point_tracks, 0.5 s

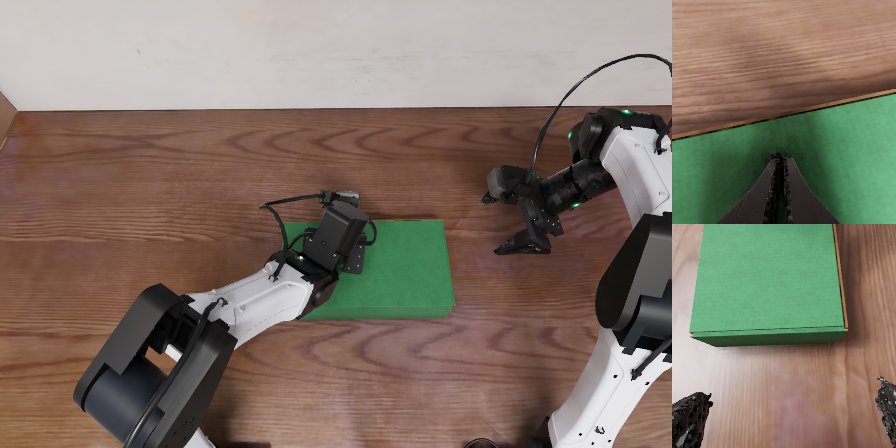R 267 0 773, -64 42 64, -2 -85 53, 93. L 12 23 837, 19 -25 95, 97 17 -15, 0. Camera 818, -1 -50 -87
0: (564.5, 190.6, 0.696)
1: (502.8, 253.8, 0.743)
2: (488.9, 196.4, 0.803)
10: (329.3, 257.5, 0.723)
11: (348.1, 237.5, 0.835)
12: (337.3, 235.6, 0.838)

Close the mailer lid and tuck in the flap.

0: (570.3, 189.9, 0.684)
1: (506.8, 253.0, 0.735)
2: (493.5, 194.0, 0.792)
10: (328.8, 262.4, 0.730)
11: (345.6, 244.0, 0.845)
12: (334.9, 242.1, 0.847)
